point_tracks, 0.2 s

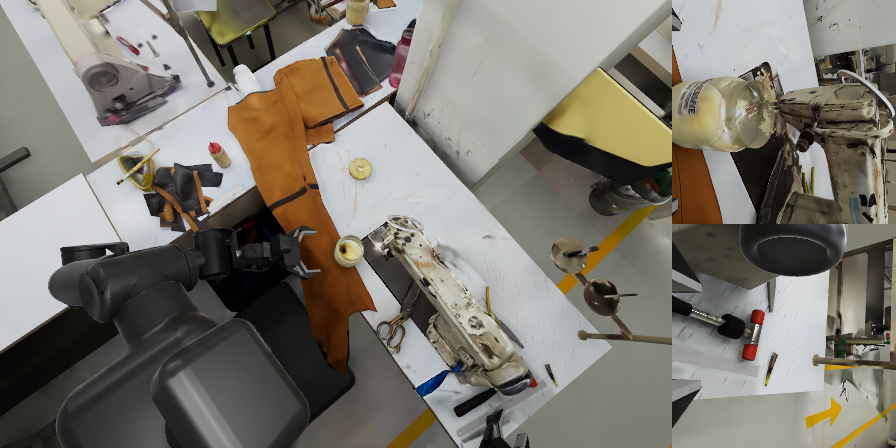R 436 501 817, 60 -38 70, 67 71 -20, 65. L -42 80 949, 91 0 42, 13 95 -27, 107. Camera 1038, 0 -27 -96
0: (498.4, 468.0, 0.733)
1: (497.5, 410.6, 0.826)
2: (524.1, 439.1, 0.809)
10: (281.1, 253.2, 0.899)
11: (324.0, 273.4, 0.932)
12: (319.1, 230.8, 0.967)

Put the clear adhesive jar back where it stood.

0: (498.4, 468.0, 0.733)
1: (497.5, 410.7, 0.826)
2: (524.0, 439.1, 0.809)
10: (292.7, 252.9, 0.917)
11: (334.7, 272.7, 0.948)
12: (329.5, 230.9, 0.984)
